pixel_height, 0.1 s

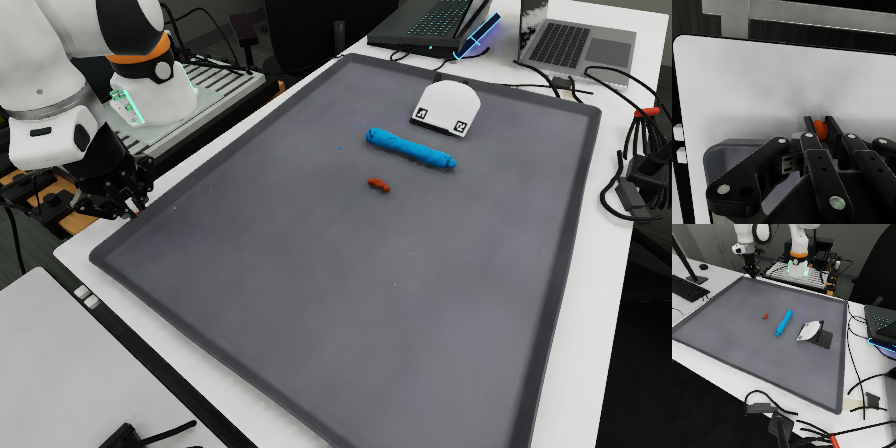R -345 402 361, 0 100 0, 52 0 86, 16. Camera 412, -3 77 63, 100 4 0

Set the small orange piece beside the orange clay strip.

R133211011501500501484
